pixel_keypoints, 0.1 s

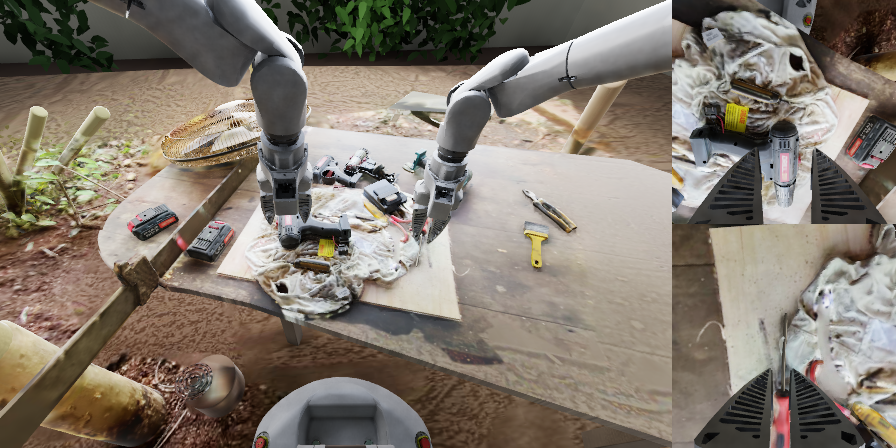R 229 33 709, 0 71 71, -96 -21 21, 22. L -112 -15 628, -12 52 85, -98 5 -17, 67. Base. Head 0 46. Camera 559, 0 -70 -71

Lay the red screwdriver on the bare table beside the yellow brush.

R598469505593523505580518503 L450441500431492499472489501
